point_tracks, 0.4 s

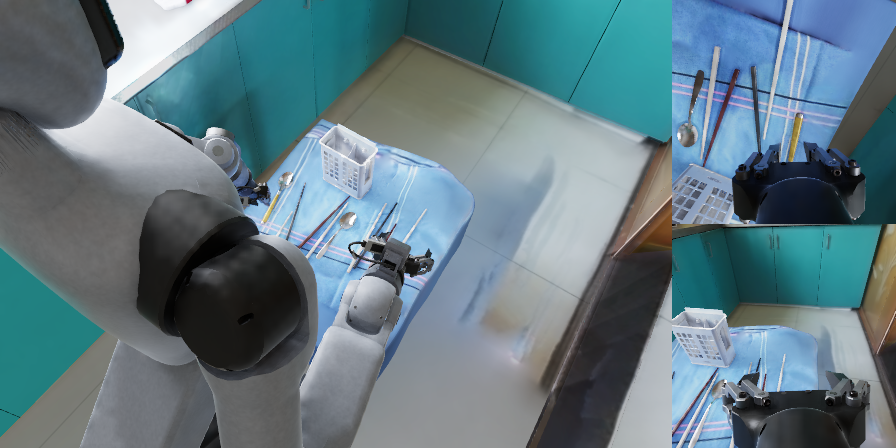R 156 38 1071, 36 -33 88, 90 37 -23, 90. L -191 -52 1292, 18 28 94, -98 -7 20, 32. Camera 1136, 0 -55 -84
0: (394.4, 263.8, 0.965)
1: (384.9, 232.0, 1.083)
2: (432.4, 251.4, 1.058)
10: (246.6, 187.9, 1.179)
11: (253.1, 203.4, 1.297)
12: (272.1, 204.6, 1.287)

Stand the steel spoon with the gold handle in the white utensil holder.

10: (249.7, 191.7, 1.184)
11: (253.9, 203.7, 1.304)
12: (272.1, 208.4, 1.295)
